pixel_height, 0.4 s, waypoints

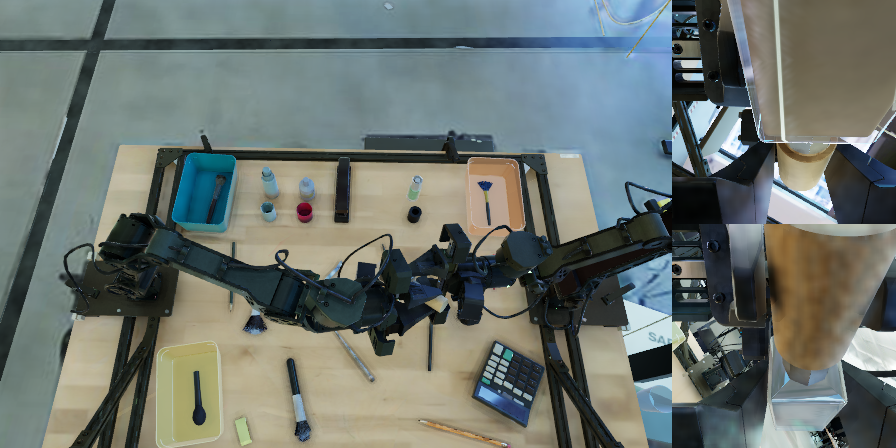R 110 740 237, -98 -17 -13, 8 -88 47, 32. L 151 722 196, 97 18 17, 9 -88 47, 24. Camera 1046, 0 91 41, 100 0 0

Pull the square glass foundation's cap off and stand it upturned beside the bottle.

R398275301500502499468 L438305328500500499476
